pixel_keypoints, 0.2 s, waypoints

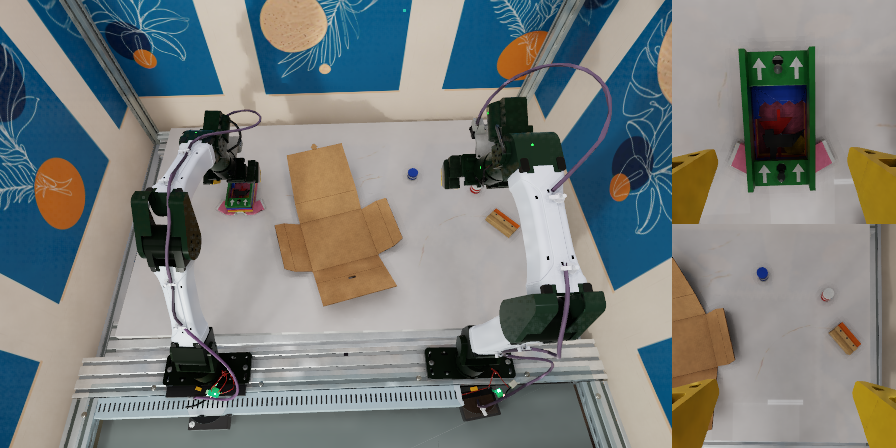R 293 -100 826, 1 3 100, 100 -4 -1, 93. L -278 -126 1077, 4 20 98, 100 -2 -4, 92. Camera 956, -2 -50 -86

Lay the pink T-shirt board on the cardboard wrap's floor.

R659415500610432500663429500 L386415517420435517379437514
